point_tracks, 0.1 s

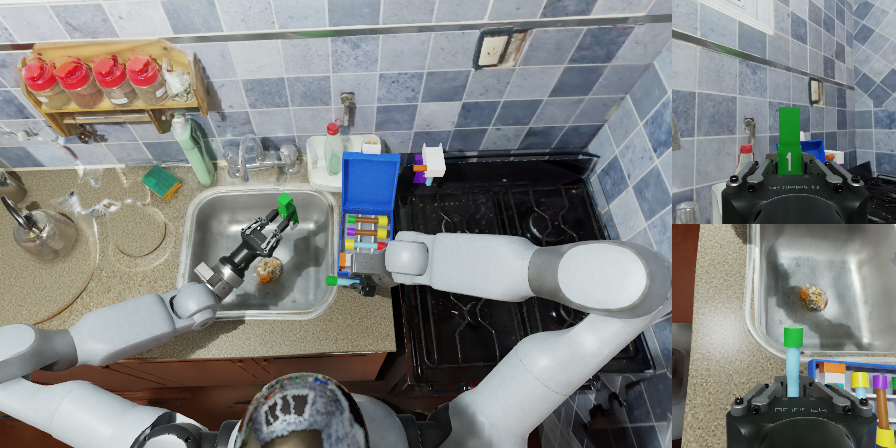R 36 143 1089, -35 26 90, 2 -96 28, 15. L -112 -32 1039, 67 -72 16, 73 61 -32, 26. Camera 1143, -2 -43 -90
0: (371.5, 274.7, 0.981)
1: (350.5, 289.6, 1.084)
2: (350.7, 275.2, 1.094)
10: (251.5, 247.9, 1.019)
11: (294.7, 216.3, 1.031)
12: (281.1, 204.5, 1.046)

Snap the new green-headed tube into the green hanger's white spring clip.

0: (370.4, 275.9, 0.986)
1: (343.5, 283.7, 1.087)
2: (344.5, 275.6, 1.093)
10: (251.6, 247.9, 1.019)
11: (290.8, 212.9, 1.036)
12: (284.9, 207.8, 1.042)
